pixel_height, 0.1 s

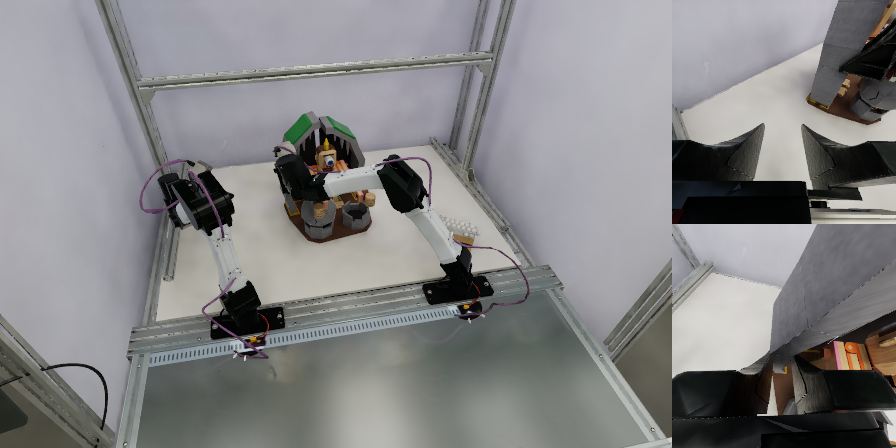R -164 836 1102, -34 25 91, 92 -12 38, 23. L -367 851 1056, 56 9 83, 83 0 -56, 56. Camera 999, 0 69 73, 100 0 0

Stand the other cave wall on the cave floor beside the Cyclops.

R288178162501503504477 L224191147500500500501
